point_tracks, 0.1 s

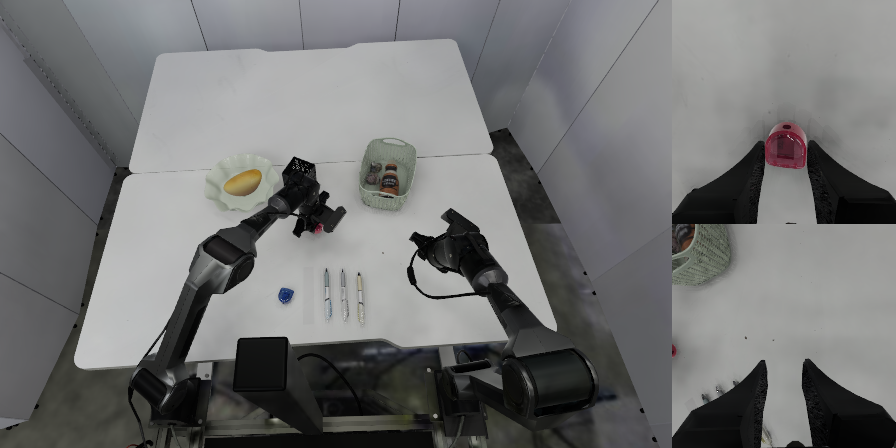R 222 73 903, -5 13 99, 82 57 -3, 26. L -59 0 1092, 8 39 92, -56 78 -29, 33. Camera 963, -1 -52 -86
0: (447.7, 252.5, 0.784)
1: (422.3, 249.6, 0.903)
2: (438.6, 260.9, 0.902)
10: (309.5, 205.6, 0.982)
11: (310.0, 231.4, 1.084)
12: (320.7, 216.8, 1.100)

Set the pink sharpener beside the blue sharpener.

0: (447.7, 252.5, 0.784)
1: (422.2, 249.6, 0.903)
2: (438.7, 261.1, 0.902)
10: (307.6, 201.1, 0.955)
11: (312.8, 222.0, 1.064)
12: (316.8, 216.3, 1.069)
